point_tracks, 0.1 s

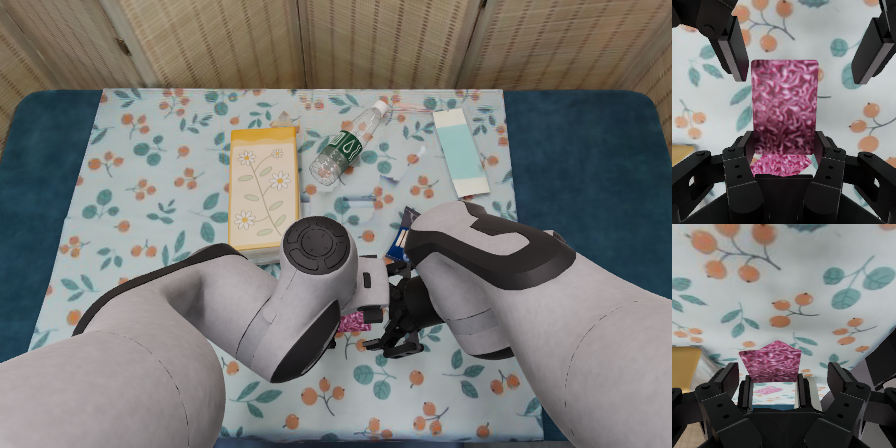R 52 152 773, -66 34 66, 5 91 -42, 78. L -16 149 786, 1 39 92, 6 92 -39, 53. Camera 870, -1 -40 -92
0: (426.6, 300.1, 0.694)
1: (365.9, 288.5, 0.794)
2: (370.3, 348.2, 0.753)
10: (323.7, 296.2, 0.676)
11: (327.2, 337.0, 0.772)
12: (324.9, 293.3, 0.800)

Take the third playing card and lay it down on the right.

0: (421.7, 297.5, 0.703)
1: (362.7, 285.4, 0.804)
2: (367.0, 344.5, 0.764)
10: (325.0, 296.0, 0.675)
11: (328.0, 332.0, 0.774)
12: (326.6, 298.6, 0.796)
